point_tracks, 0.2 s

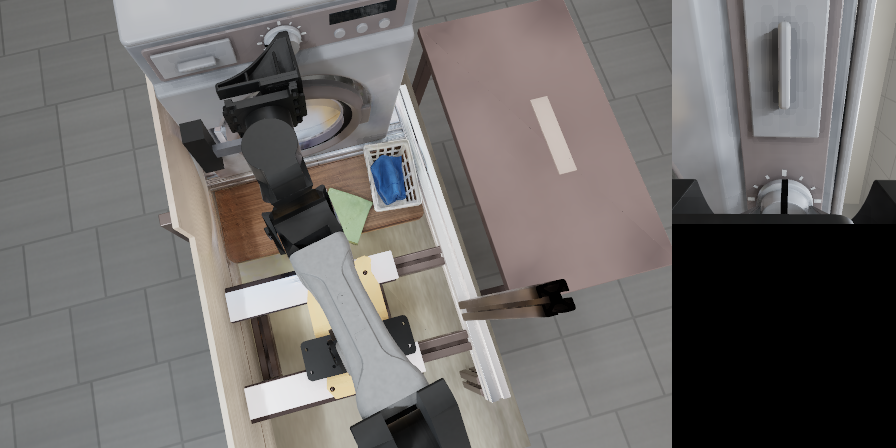R -65 -226 574, -25 -93 25, -1 -26 -97, 40. Camera 933, 0 -23 -97
0: (307.9, 132.1, 0.544)
1: (289.1, 65.1, 0.603)
2: (283.7, 35.8, 0.545)

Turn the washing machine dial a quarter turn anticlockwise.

0: (306.9, 131.6, 0.544)
1: (288.0, 66.8, 0.609)
2: (281.0, 31.2, 0.538)
